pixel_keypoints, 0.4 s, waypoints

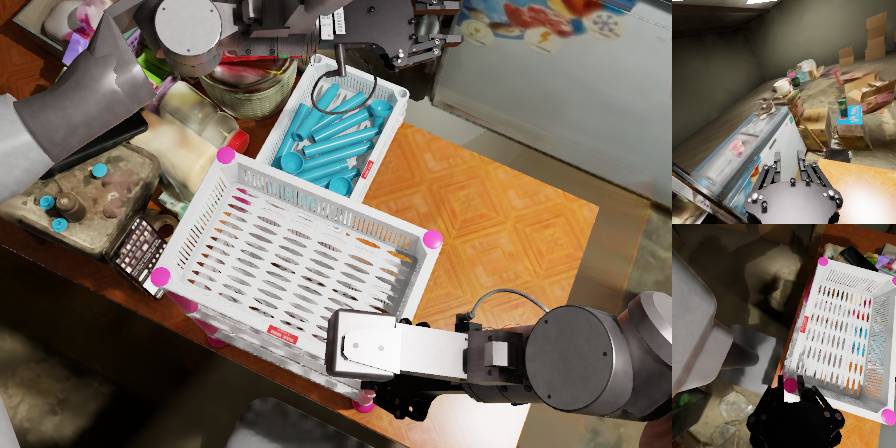R 38 145 631, -54 22 81, 11 -94 33, 20. L 116 -205 658, 99 -5 16, 6 100 -1, 25. Camera 1018, 0 -34 -94

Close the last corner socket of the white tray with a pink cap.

R636718524537736511540705500 L498205500613239500611167500
